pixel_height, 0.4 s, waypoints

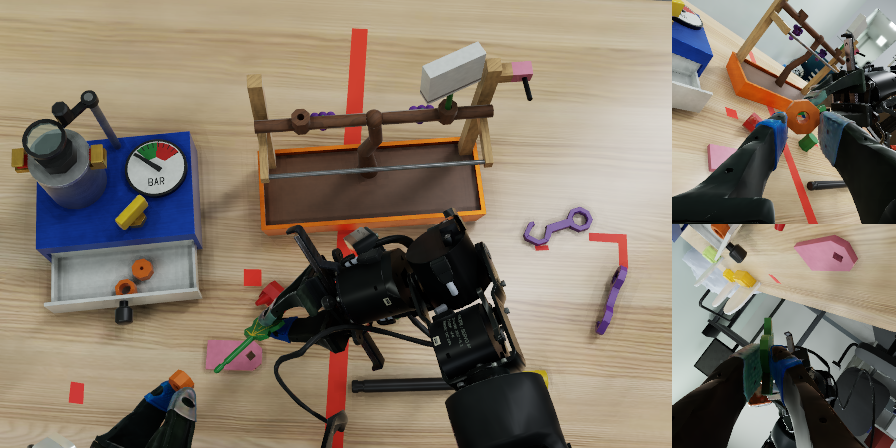R -67 810 179, -84 52 -14, 48 60 -65, 4. L -147 786 108, 40 -5 91, 68 -66 -34, 21. Camera 910, 0 94 33, 100 0 0

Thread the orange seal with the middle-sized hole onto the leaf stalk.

R268323100502500500496 L189393121505501498479
